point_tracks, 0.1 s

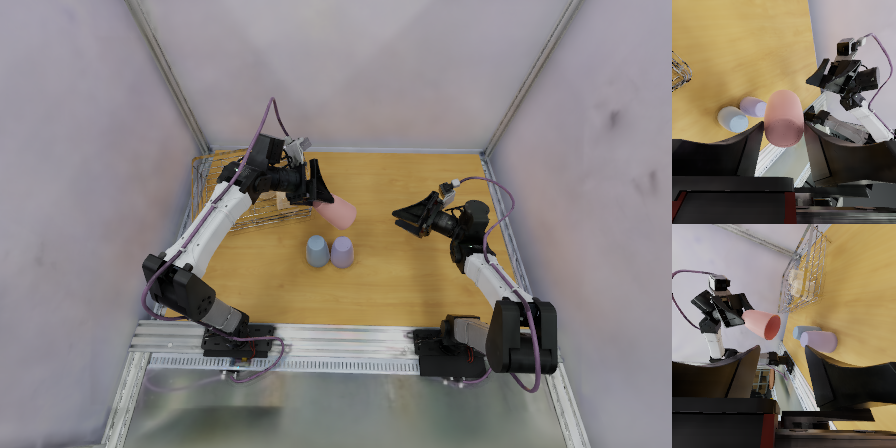R 176 -20 851, -81 -43 39, 26 32 91, 71. L -37 -66 807, 75 3 66, 66 -7 -75, 62. Camera 945, 0 -52 -86
0: (440.3, 236.0, 0.805)
1: (398.1, 210.9, 0.810)
2: (400.6, 222.1, 0.893)
10: (282.8, 194.7, 0.728)
11: (332.2, 197.0, 0.777)
12: (312.7, 201.1, 0.838)

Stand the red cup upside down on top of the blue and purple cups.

0: (446.9, 237.9, 0.792)
1: (401.6, 214.8, 0.806)
2: (407.5, 227.6, 0.893)
10: (293.4, 196.3, 0.714)
11: (329.3, 205.1, 0.803)
12: (316.8, 205.2, 0.825)
